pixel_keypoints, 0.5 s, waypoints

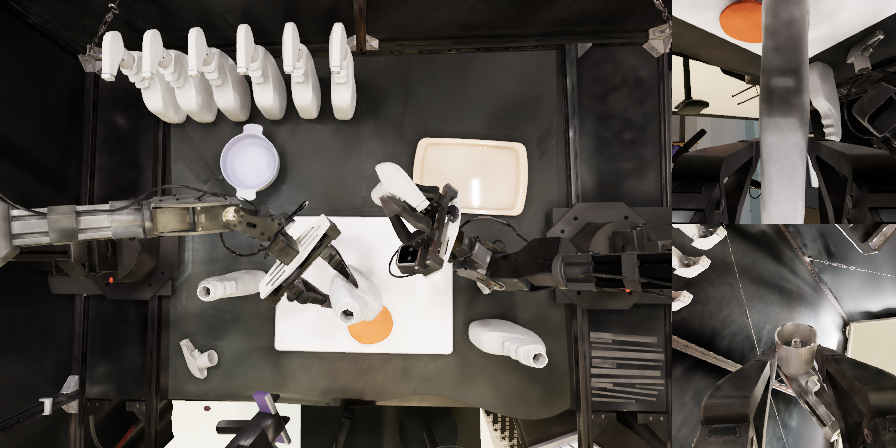R 76 -45 577, -81 -54 -23, -32 74 -59, 30. L 12 108 648, 70 55 45, 66 -75 -11, 35. Camera 856, -7 -7 -100

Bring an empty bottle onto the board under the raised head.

R606554470534496464530515504 L453476554508540549499552540
